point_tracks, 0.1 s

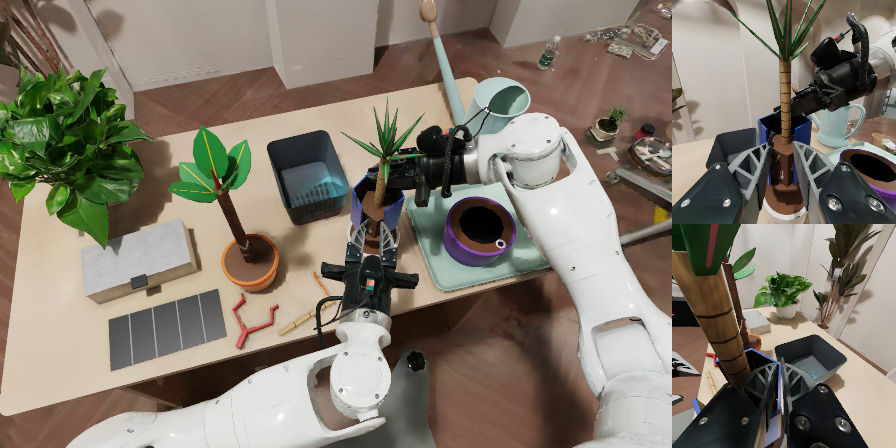R 72 -87 732, -89 8 44, 16 -86 48, 3. L 62 9 689, 15 -81 56, 99 13 -7, 21. Camera 817, 0 -49 -87
0: (445.3, 165.6, 0.679)
1: (376.1, 180.3, 0.727)
2: (377.6, 169.9, 0.738)
10: (365.8, 294.9, 0.621)
11: (385.7, 231.0, 0.687)
12: (361.0, 227.8, 0.690)

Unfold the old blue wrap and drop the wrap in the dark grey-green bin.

0: (445.3, 165.6, 0.679)
1: (376.2, 179.7, 0.727)
2: (377.5, 170.6, 0.737)
10: (365.0, 284.8, 0.631)
11: (379.1, 221.7, 0.697)
12: (367.3, 220.1, 0.699)
